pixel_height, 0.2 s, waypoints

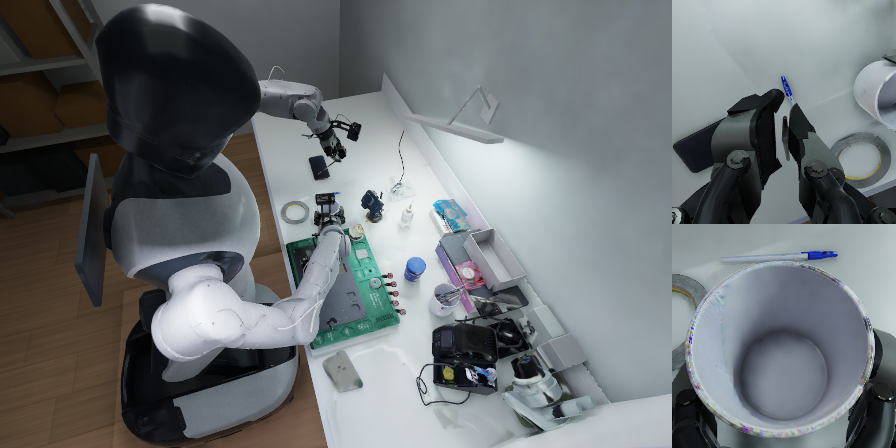R -23 1027 780, -9 42 91, 100 0 10, 93. L 16 881 918, 41 91 -8, -20 1 -98, 3. Camera 1085, 0 82 58, 100 -1 0

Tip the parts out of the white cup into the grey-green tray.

R328212055501500500459 L339159203500500500497
